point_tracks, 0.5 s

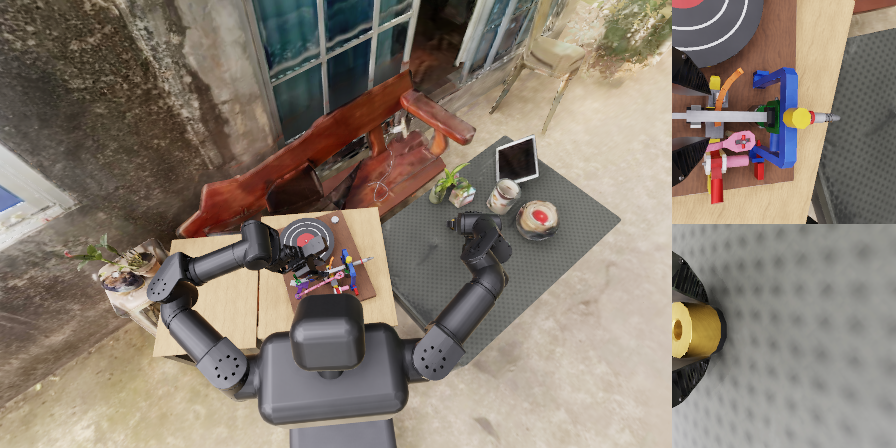R 515 -1 1454, 4 -3 100, -100 -2 4, 42. L -46 159 1194, 51 26 82, 33 82 -46, 36. Camera 1300, -2 -49 -87
0: (465.2, 224.6, 1.334)
1: (462.8, 223.9, 1.453)
2: (448.3, 223.7, 1.455)
10: (302.9, 263.5, 1.095)
11: (325.4, 276.0, 1.181)
12: (320.4, 262.0, 1.207)

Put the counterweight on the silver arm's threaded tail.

0: (466.4, 222.3, 1.317)
1: (458.9, 221.7, 1.437)
2: (454.2, 221.7, 1.438)
10: (302.9, 263.5, 1.095)
11: (325.4, 276.0, 1.181)
12: (320.4, 261.9, 1.207)
